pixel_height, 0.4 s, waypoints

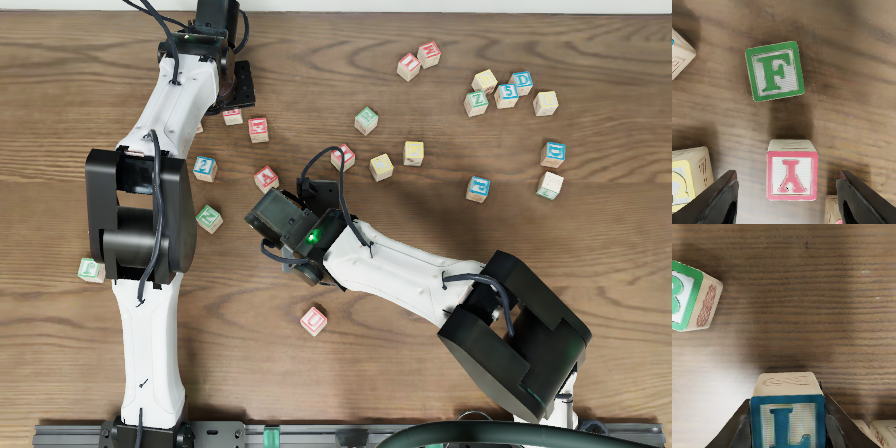R -13 866 270, -2 94 35, 100 1 2, 30. L -170 849 520, -6 94 35, 98 -1 18, 48. Camera 911, 1 94 33, 100 -2 0

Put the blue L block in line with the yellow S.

R321248033498502498493 L226097063500500500501
